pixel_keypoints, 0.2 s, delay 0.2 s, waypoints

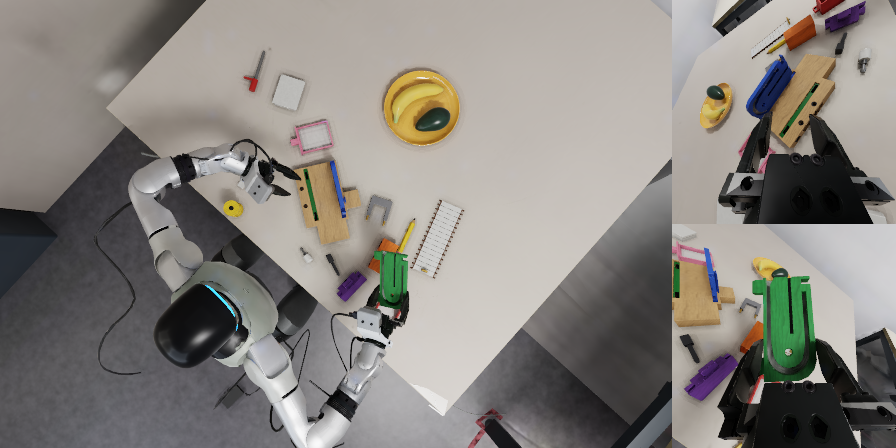R 131 159 1169, 35 -86 37, 88 16 -44, 65. L -107 -94 1232, 80 32 50, -57 67 48, 46. Camera 1327, 0 -4 -100

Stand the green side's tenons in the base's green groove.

R530670481527591470543590479 L400416462435460469450445464
